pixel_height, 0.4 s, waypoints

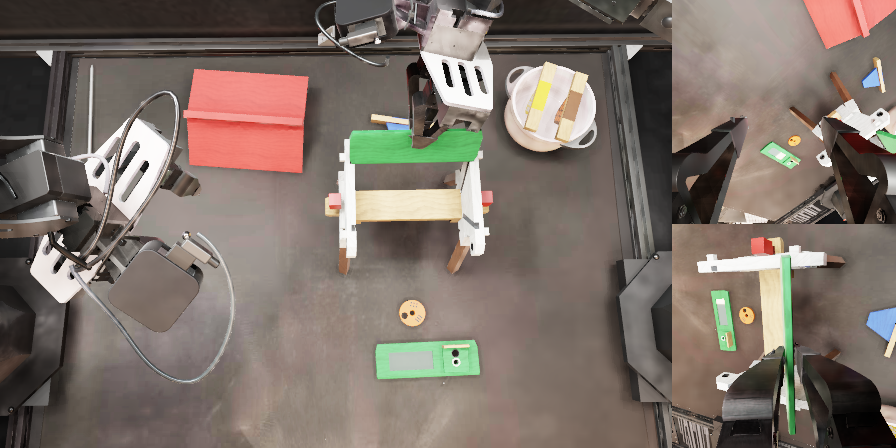R 78 489 196, -25 88 -41, -2 41 91, 5. L -162 463 104, 28 95 11, 60 -26 76, 57. Camera 705, -1 98 20, 100 1 0

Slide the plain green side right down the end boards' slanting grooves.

R415136210499501499495 L173216242500500500501
